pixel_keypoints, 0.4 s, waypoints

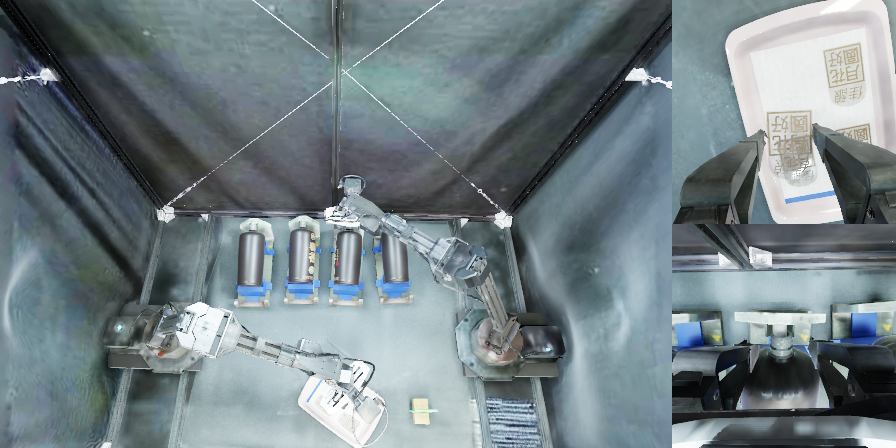R 47 11 1265, 2 27 96, 100 3 -3, 45. L 44 469 1111, 23 59 77, -69 66 -30, 35. Camera 1260, 1 -45 -89

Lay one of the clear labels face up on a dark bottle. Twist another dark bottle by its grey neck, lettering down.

R519488498503503495526505500 L477670476479697488494684478
